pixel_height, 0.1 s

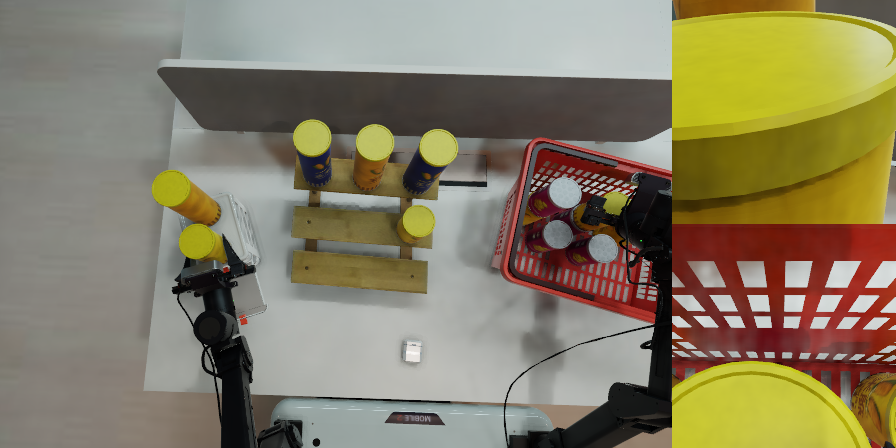R 594 876 196, 16 84 52, 96 -1 -29, 87. L -272 851 118, -26 7 96, 96 0 26, 67. Camera 1079, -1 98 19, 100 1 0

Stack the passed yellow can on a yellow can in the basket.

R617220229496492501501 L219250246502512501459
